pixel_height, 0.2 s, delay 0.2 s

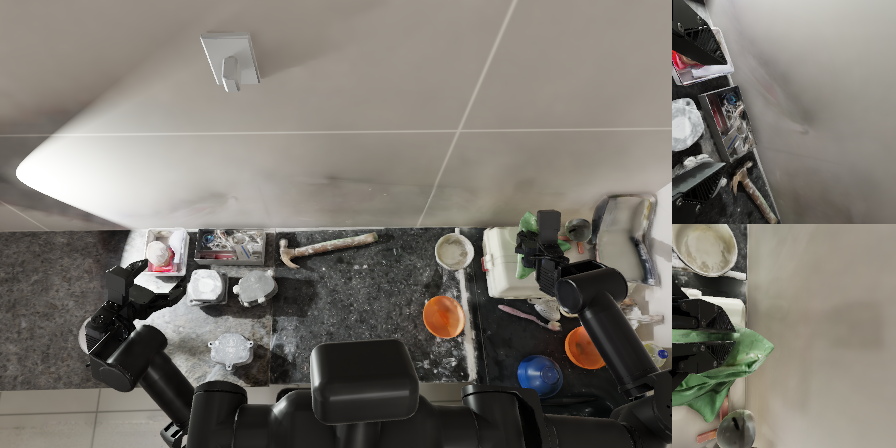R 511 1213 437, 12 77 63, 99 -14 -3, 10. L -424 1143 331, 29 58 76, 93 2 -37, 103. Camera 1434, -1 93 36, 100 1 0

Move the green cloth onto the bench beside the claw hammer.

R528235248506499499490
